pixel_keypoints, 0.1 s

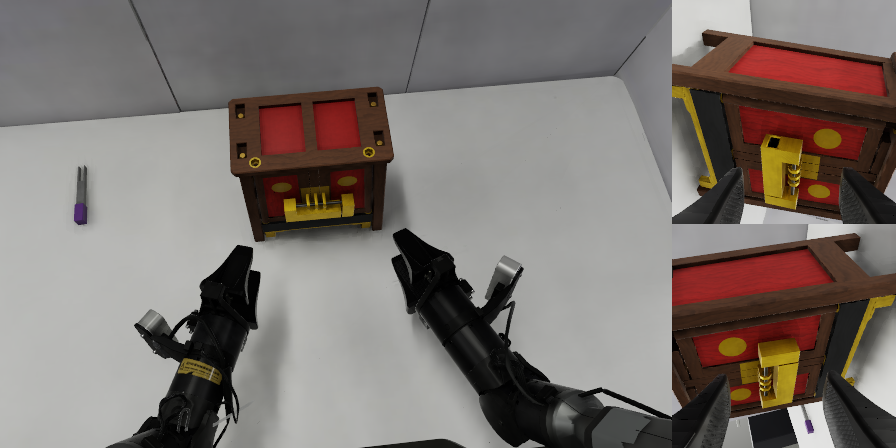R 87 35 641, -48 -70 52, 3 58 81, 49. L -113 55 629, 23 -80 56, -3 -58 -81, 49. Camera 760, 1 -37 -93

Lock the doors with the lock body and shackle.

R640661495581525496576566491 L361712495395552491407597498
